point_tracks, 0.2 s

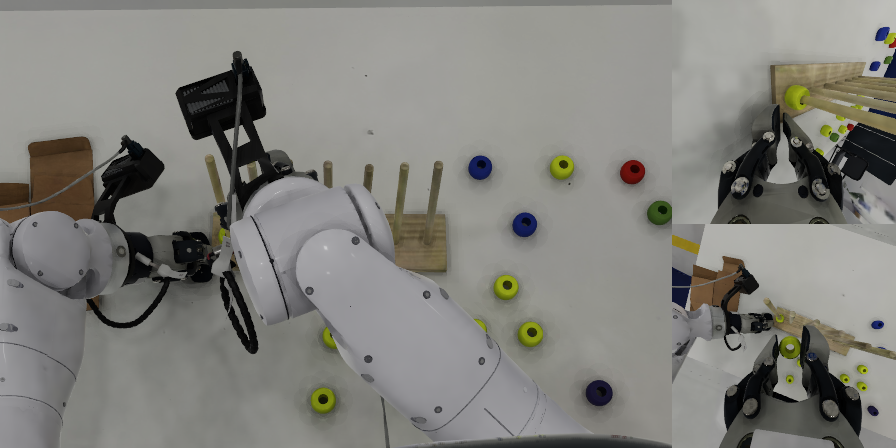R -73 -35 875, -23 -22 95, 93 -35 14, 28. L -147 38 1089, 62 1 78, 77 -22 -60, 0. Camera 1052, 0 -35 -94
0: (281.4, 214.2, 0.762)
1: (235.3, 196.2, 0.872)
2: (282.9, 178.6, 0.879)
10: (129.5, 257.8, 0.994)
11: (216.6, 254.7, 1.082)
12: (204.9, 258.0, 1.095)

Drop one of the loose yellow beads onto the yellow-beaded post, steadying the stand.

0: (276.4, 208.4, 0.761)
1: (238.2, 187.8, 0.872)
2: (273.6, 174.6, 0.877)
10: (129.8, 259.2, 0.996)
11: (216.7, 256.1, 1.084)
12: (205.0, 259.4, 1.096)
